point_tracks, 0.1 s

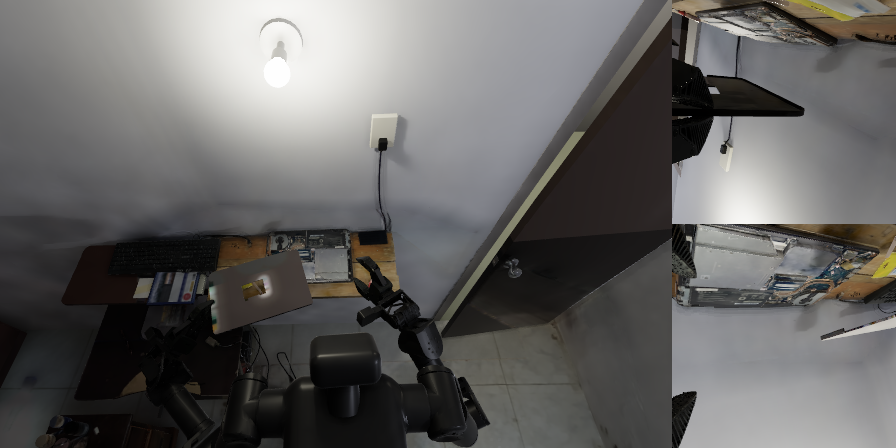R 58 140 1186, -60 -53 61, 5 -78 -63, 95. L -395 255 1103, 60 -75 28, -31 -55 -78, 7. Camera 1206, -2 -56 -83
0: (376.0, 287.0, 1.113)
1: (351.5, 276.1, 1.222)
2: (354.2, 252.6, 1.150)
10: (185.2, 335.4, 1.069)
11: (209.9, 302.4, 1.092)
12: (214.9, 305.5, 1.113)

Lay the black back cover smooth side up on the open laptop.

0: (353.5, 297.6, 1.091)
1: (326.4, 286.0, 1.189)
2: (325.3, 266.2, 1.105)
10: (185.2, 335.4, 1.069)
11: (210.6, 302.8, 1.095)
12: (214.3, 305.1, 1.111)
